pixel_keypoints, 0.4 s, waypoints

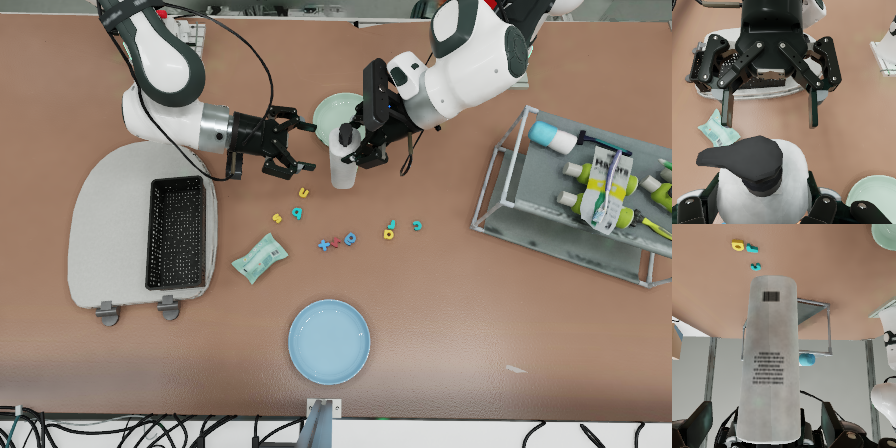R -41 -156 826, 94 13 33, 1 -94 33, 89. L 21 -159 809, -68 23 70, 1 -95 32, 67. Camera 1035, 1 -33 -95

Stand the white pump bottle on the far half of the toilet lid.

R456380525511432527511363525 L556347500510368493510398508
